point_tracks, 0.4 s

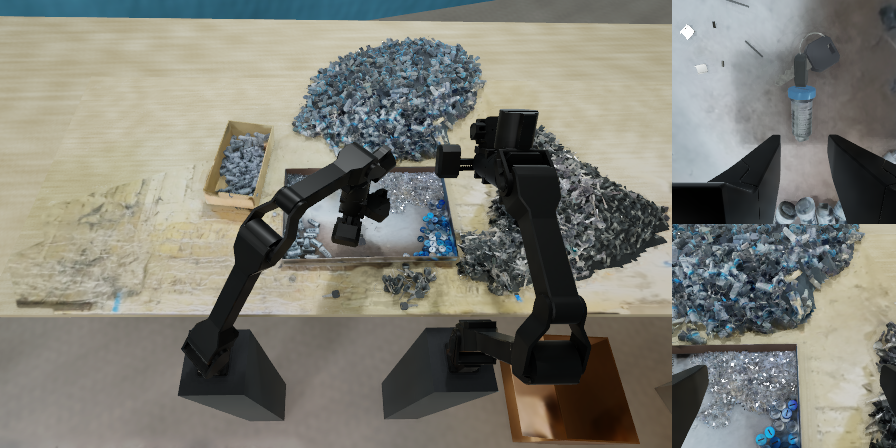R 284 -144 807, 0 -36 93, 100 -1 0, 86. L 33 2 978, -5 52 85, -20 83 -52, 23. Camera 906, 2 -50 -87
0: (495.9, 167.4, 0.695)
1: (447.9, 154.6, 0.807)
2: (499.1, 154.3, 0.807)
10: (353.3, 197.2, 0.876)
11: (347.4, 232.1, 0.967)
12: (350.7, 217.8, 0.990)

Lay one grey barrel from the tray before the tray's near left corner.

0: (495.8, 167.4, 0.695)
1: (447.8, 154.7, 0.807)
2: (499.0, 154.3, 0.807)
10: (334.1, 189.4, 0.885)
11: (328.1, 224.3, 0.976)
12: (335.2, 211.1, 0.998)
